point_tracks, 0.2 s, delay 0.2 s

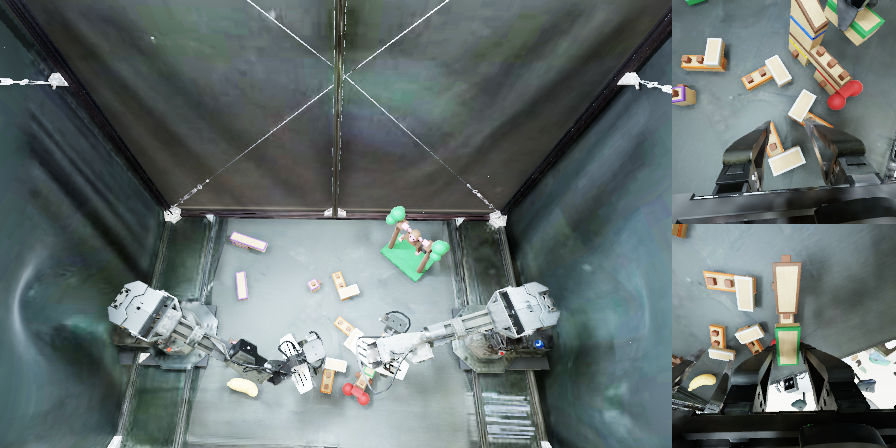R 101 383 1045, -3 45 89, 86 46 -21, 30. L -53 380 1092, 57 11 82, 42 81 -40, 45. Camera 1241, 2 -45 -89
0: (378.3, 358.1, 0.938)
1: (364.7, 359.3, 1.050)
2: (381.0, 369.2, 1.040)
10: (289.4, 364.9, 0.994)
11: (322.0, 368.0, 1.078)
12: (312.8, 346.1, 1.105)

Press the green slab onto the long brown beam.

0: (377.1, 358.9, 0.942)
1: (368.8, 363.1, 1.051)
2: (375.2, 367.1, 1.047)
10: (289.4, 364.9, 0.993)
11: (322.1, 368.1, 1.078)
12: (312.8, 345.9, 1.105)
